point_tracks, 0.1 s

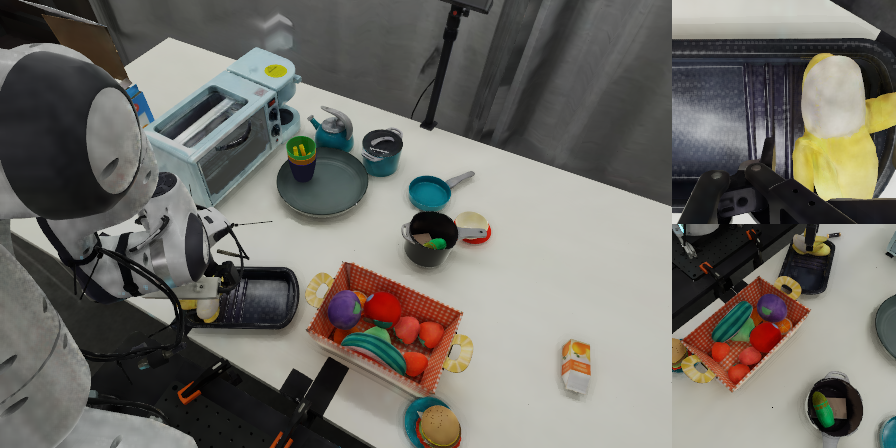R -279 146 911, 0 61 79, -100 -1 1, 85. Camera 871, 0 -60 -80
0: (193.6, 261.2, 0.816)
1: (232.3, 291.1, 0.911)
2: (184.6, 290.4, 0.912)

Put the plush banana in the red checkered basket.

0: (195.7, 263.0, 0.834)
1: (233.5, 292.0, 0.929)
2: (187.0, 291.4, 0.930)
